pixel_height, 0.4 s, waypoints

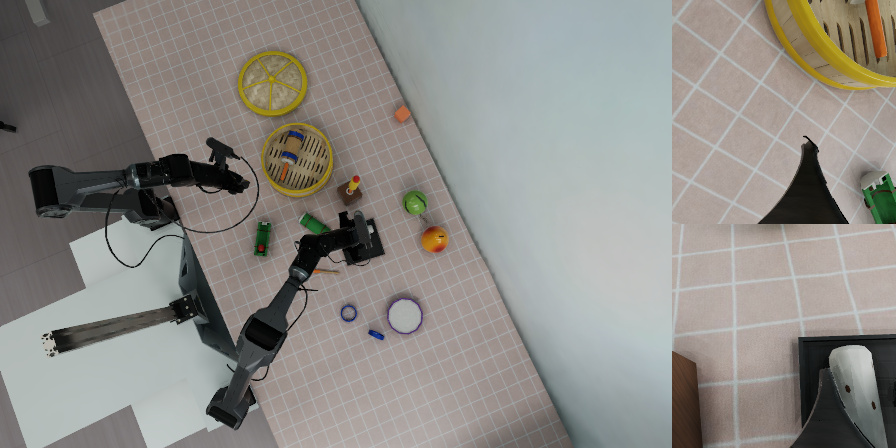R 87 1168 118, 64 74 23, 30 4 -95, 37. L -271 1071 255, 41 91 11, 80 -30 -51, 48. Camera 1199, 0 99 12, 100 0 0

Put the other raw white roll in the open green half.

R365231024501498501501 L239180128500500500501
